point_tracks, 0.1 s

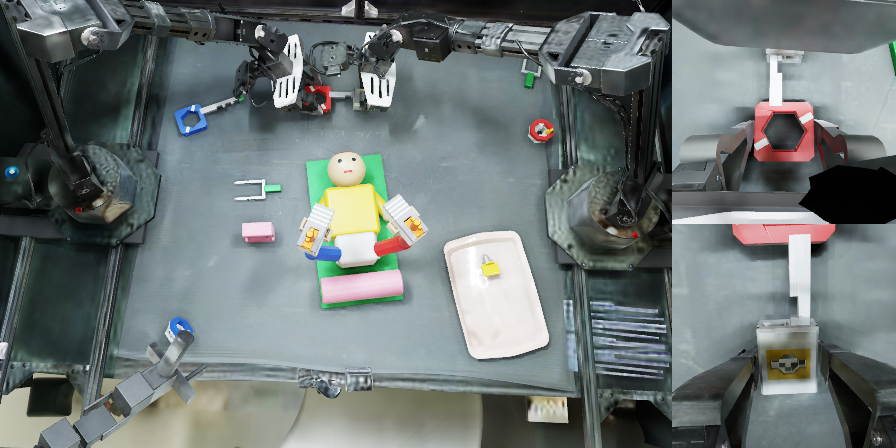R 57 -254 1002, -26 26 93, 1 -96 28, 35. L -37 -256 1001, 44 29 85, 0 95 -33, 54. Camera 909, 1 -28 -96
0: (384.8, 65.6, 0.890)
1: (364.0, 111.1, 0.994)
2: (364.0, 86.8, 1.009)
10: (286.6, 64.5, 0.899)
11: (317.4, 114.0, 0.989)
12: (318.0, 82.7, 1.013)

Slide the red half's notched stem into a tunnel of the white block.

0: (384.8, 65.6, 0.890)
1: (364.0, 103.3, 0.999)
2: (364.0, 94.5, 1.005)
10: (289.1, 64.3, 0.897)
11: (320.8, 104.4, 0.993)
12: (320.9, 90.5, 1.004)
